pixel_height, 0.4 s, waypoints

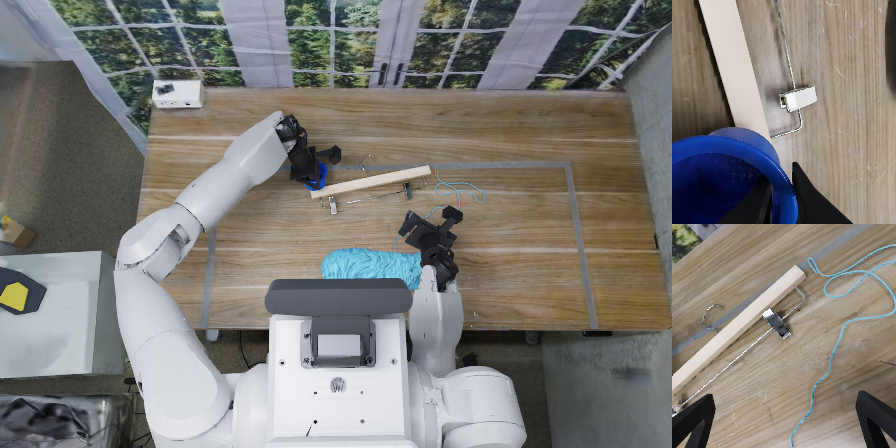R 241 1243 397, -2 63 77, 85 41 -32, 89. L -43 1294 521, 34 88 -34, -2 -35 -94, 12. Camera 1371, 1 95 30, 100 -1 0

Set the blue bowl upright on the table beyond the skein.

R424222128500500500499 L291182077534499510488
